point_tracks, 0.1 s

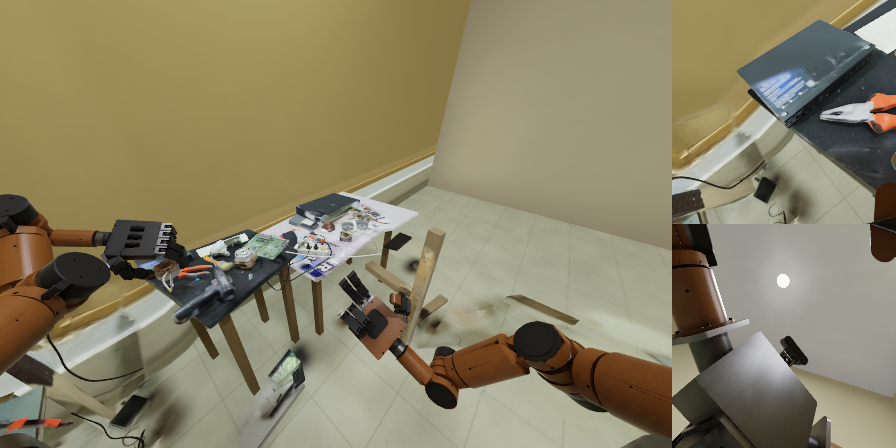R 105 188 568, 0 -60 -80, 99 13 -10, 102, tips -93 -61 159, -142 -169 148, -118 -190 145, -37 -90 42, -19 -109 35. L -621 156 781, -22 71 66, 62 -42 66, 59, tips -92 67 155, -120 145 151, -86 152 151, -36 90 43, -18 109 35. Base. Camera 657, 0 -85 -53
0: (370.2, 309.0, 0.664)
1: (352.9, 292.0, 0.574)
2: (399.7, 299.8, 0.562)
3: (-0.093, -0.061, 0.159)
4: (-0.142, -0.169, 0.148)
5: (-0.118, -0.190, 0.145)
6: (-0.037, -0.090, 0.042)
7: (-0.019, -0.109, 0.035)
10: (152.2, 245.7, 0.702)
11: (175.7, 261.4, 0.808)
12: (150.6, 273.6, 0.755)
13: (-0.092, 0.067, 0.155)
14: (-0.120, 0.145, 0.151)
15: (-0.086, 0.152, 0.151)
16: (-0.036, 0.090, 0.043)
17: (-0.018, 0.109, 0.035)
base: (0.000, 0.000, 0.000)

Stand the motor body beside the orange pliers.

0: (370.2, 309.0, 0.664)
1: (352.9, 292.1, 0.574)
2: (399.4, 299.7, 0.562)
3: (-0.093, -0.062, 0.158)
6: (-0.038, -0.091, 0.042)
10: (152.5, 246.5, 0.704)
11: (175.6, 262.2, 0.809)
12: (151.3, 274.1, 0.758)
13: (-0.091, 0.067, 0.154)
15: (-0.085, 0.152, 0.151)
16: (-0.037, 0.090, 0.043)
